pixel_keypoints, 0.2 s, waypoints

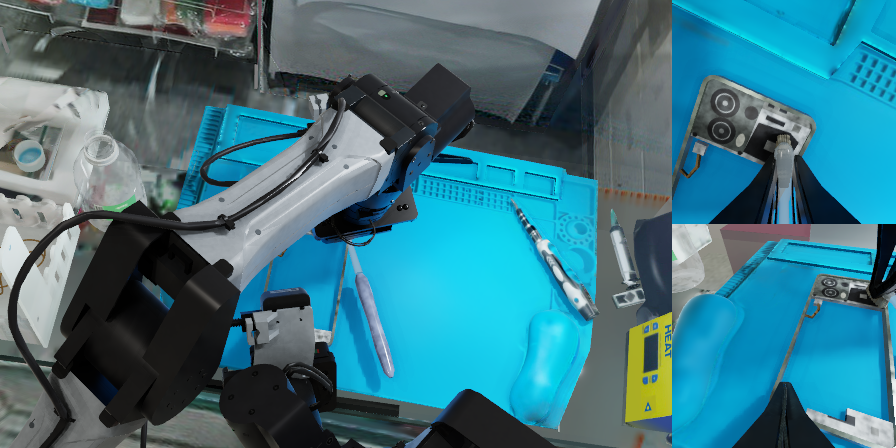R -68 104 881, -21 -58 79, 98 -12 17, 0. L 9 -4 935, -16 26 95, 96 -19 22, 12. Camera 852, 9 -47 -88

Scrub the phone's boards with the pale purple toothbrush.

R456801505426671507445666507 L510443504500490502482496505
